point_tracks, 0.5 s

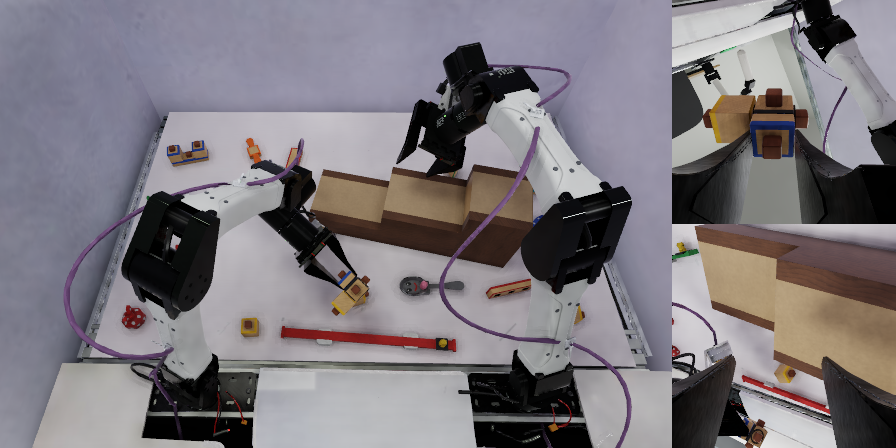R 163 -125 815, -37 20 91, 89 35 29, 69. L 16 97 735, 72 68 14, 69 -73 -2, 31. Camera 836, -2 -51 -86
0: (453.5, 139.7, 0.706)
1: (397.5, 154.0, 0.802)
2: (433.9, 171.2, 0.827)
10: (296.6, 232.6, 0.718)
11: (354.2, 266.6, 0.734)
12: (335.1, 286.7, 0.735)

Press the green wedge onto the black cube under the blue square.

0: (465.5, 125.8, 0.760)
1: (412.9, 138.1, 0.860)
2: (448.7, 143.1, 0.888)
10: (296.6, 232.7, 0.718)
11: (348.4, 272.7, 0.734)
12: (340.9, 280.6, 0.735)
